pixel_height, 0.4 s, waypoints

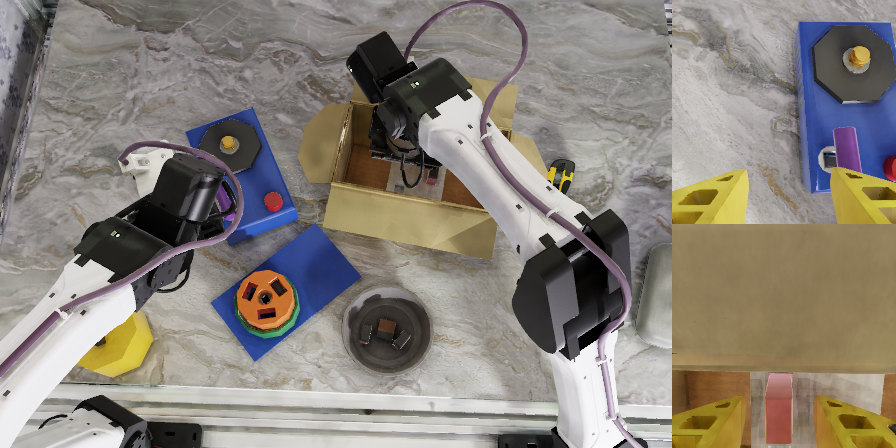R 81 808 413, 7 96 28, 98 -1 -22, 34. L -226 784 319, -16 78 60, 93 -9 36, 40. Camera 935, -2 94 35, 100 2 0

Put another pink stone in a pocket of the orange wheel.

R408149132499500499466 L186206157498504495501
